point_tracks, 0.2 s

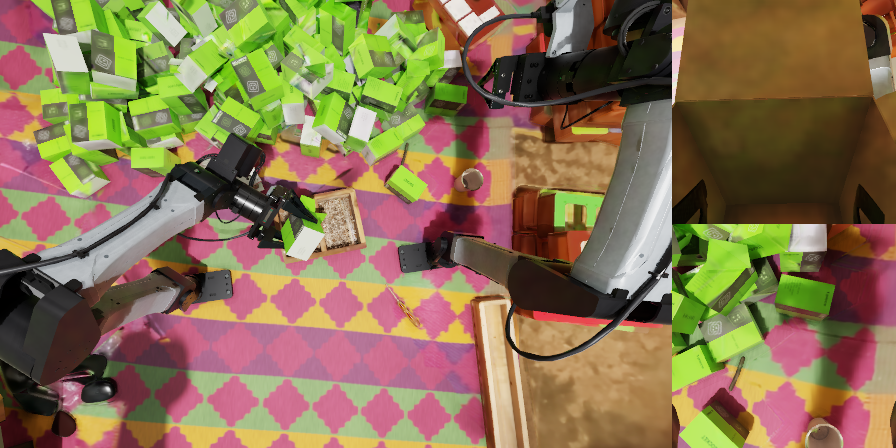R 290 -232 467, -14 -39 91, 99 -12 10, 98. L -68 17 563, 83 49 25, 55 -76 -34, 68. Camera 720, 7 -9 -99
0: (578.1, 77.0, 0.357)
1: (478.0, 86.1, 0.461)
2: (544.0, 81.2, 0.472)
10: (246.8, 201.7, 0.533)
11: (313.3, 215.5, 0.548)
12: (290.7, 248.7, 0.578)

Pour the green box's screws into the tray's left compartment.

0: (578.2, 76.9, 0.357)
1: (477.9, 86.0, 0.461)
2: (544.2, 80.9, 0.472)
10: (247.3, 206.7, 0.521)
11: (314.5, 219.2, 0.551)
12: (291.9, 247.7, 0.588)
